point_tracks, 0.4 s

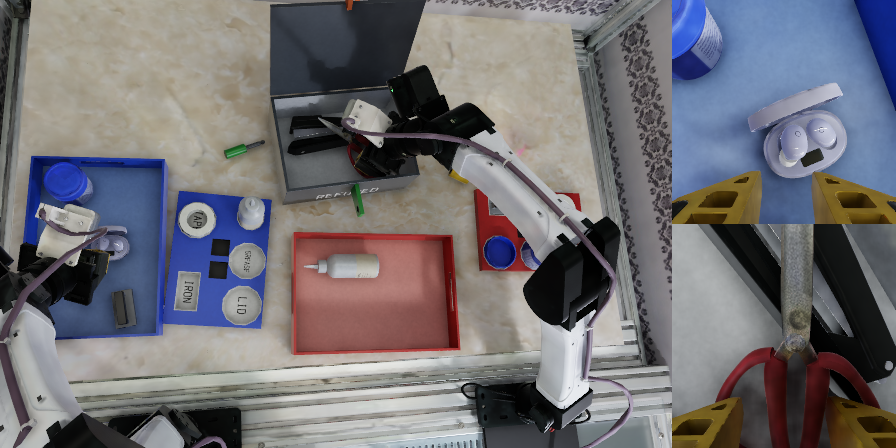R 57 -137 892, -50 0 87, 39 -90 22, 41. L -380 45 745, 2 -29 96, 95 29 7, 23. Camera 860, 19 -21 -96
0: (408.0, 139.6, 0.787)
1: (360.8, 163.6, 0.885)
2: (373.1, 134.9, 0.898)
10: (40.8, 285.7, 0.631)
11: (101.4, 257.7, 0.747)
12: (73.6, 249.6, 0.744)

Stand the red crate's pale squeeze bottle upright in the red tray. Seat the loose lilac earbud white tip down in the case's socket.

0: (421.8, 126.3, 0.730)
1: (369.0, 152.5, 0.827)
2: (382.2, 121.7, 0.840)
10: (40.8, 285.7, 0.631)
11: (101.0, 257.6, 0.747)
12: (74.0, 249.7, 0.744)
